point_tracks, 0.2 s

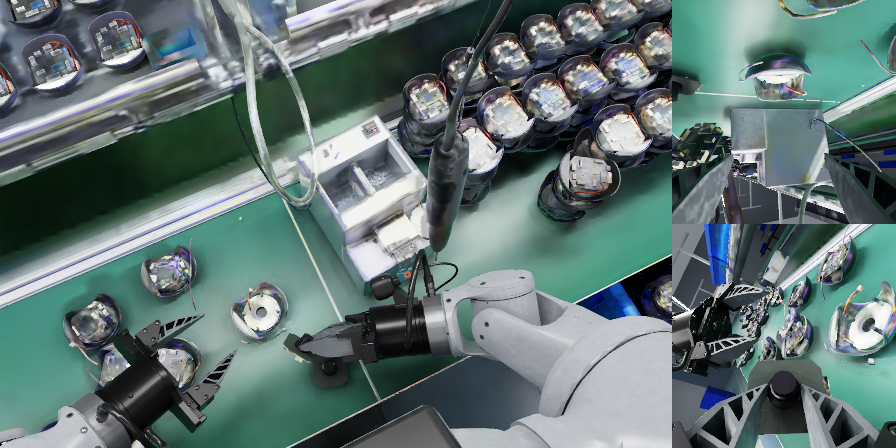R -33 155 697, -96 19 20, 17 -13 98, 21. L -151 139 677, 60 -43 67, -70 -69 18, 61. Camera 802, 0 -35 -94
0: (402.1, 329.9, 0.673)
1: (307.0, 349.2, 0.676)
2: (314.0, 338.1, 0.717)
10: (134.8, 396.4, 0.596)
11: (194.5, 311.2, 0.684)
12: (237.5, 358.0, 0.670)

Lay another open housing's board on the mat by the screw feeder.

0: (409.5, 329.7, 0.672)
1: (316.7, 348.8, 0.688)
2: (321.7, 339.2, 0.715)
10: (130.1, 382.7, 0.595)
11: (189.7, 304.5, 0.691)
12: (231.2, 352.2, 0.676)
